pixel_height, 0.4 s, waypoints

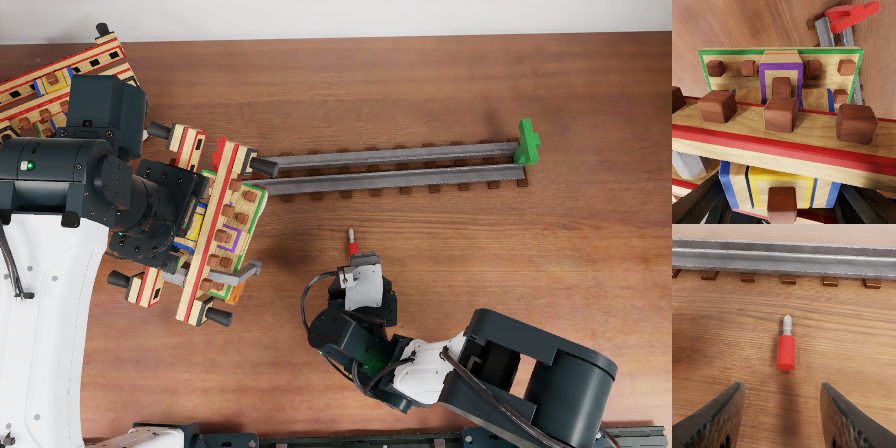R 25 861 237, -10 51 86, 99 0 12, 48. L -178 615 231, 19 96 20, 32 -25 91, 64. Camera 898, -1 94 35, 100 1 0

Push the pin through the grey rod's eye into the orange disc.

R355271034500501501501 L189225283500500500459
